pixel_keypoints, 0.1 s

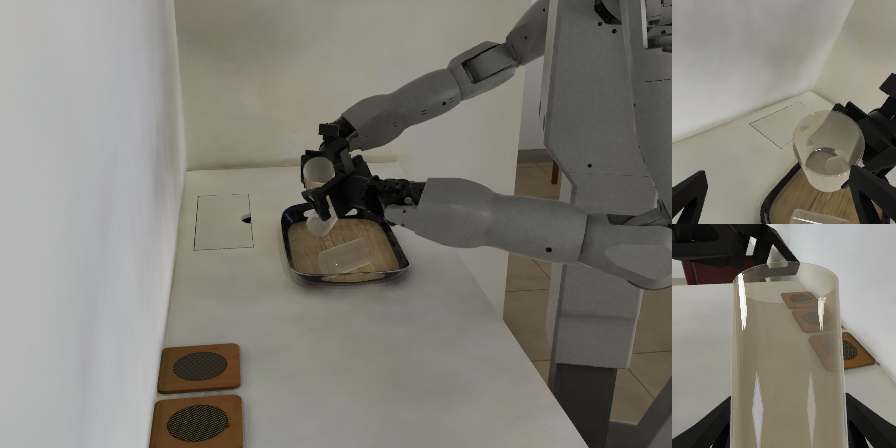R -32 -84 1693, -15 55 -82, -99 -11 10, 65. L -26 -81 1544, -65 -20 74, 69 -55 46, 89. Base. Camera 813, 0 -93 -38

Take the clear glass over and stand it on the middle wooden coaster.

R491399496498439495466434494 L529451502509410501469454503
